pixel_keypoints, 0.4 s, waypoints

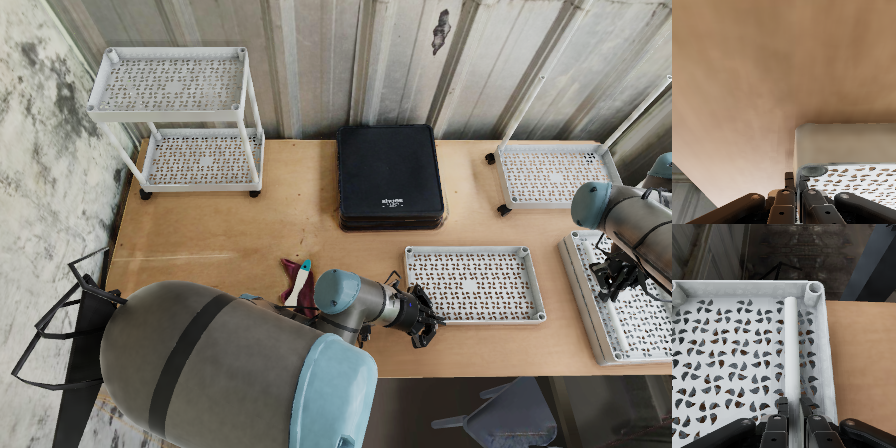R 579 151 872, 0 79 61, -100 3 -4, 12. L 218 208 873, 73 31 61, -1 -89 46, 4. Camera 891, 2 -47 -88

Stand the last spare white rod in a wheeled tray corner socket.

R823496415782551449773550447 L566630500601639498602652502
